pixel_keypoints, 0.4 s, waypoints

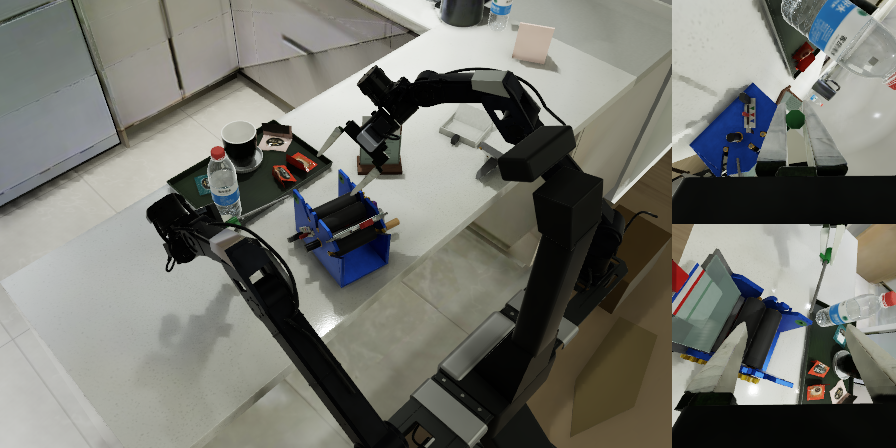R 4 -110 1333, -71 68 17, -70 -71 -7, 98. L -229 -1 1340, 26 -25 93, -39 -91 -14, 15. Camera 1148, 0 -66 -75

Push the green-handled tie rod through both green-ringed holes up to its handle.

R542362500522454500481390500 L368529508391499508395512506
